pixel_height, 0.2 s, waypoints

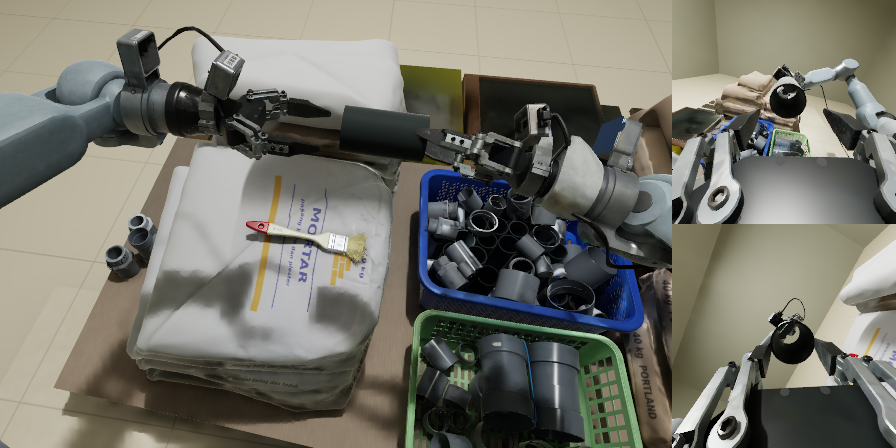R 105 368 359, -94 -9 32, 9 86 50, 58. L -19 365 375, 99 3 -16, -15 -25 -96, 86. Camera 1036, 0 84 54, 100 0 0

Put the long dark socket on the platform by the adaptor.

R420141668500500500458 L346129672500499497499
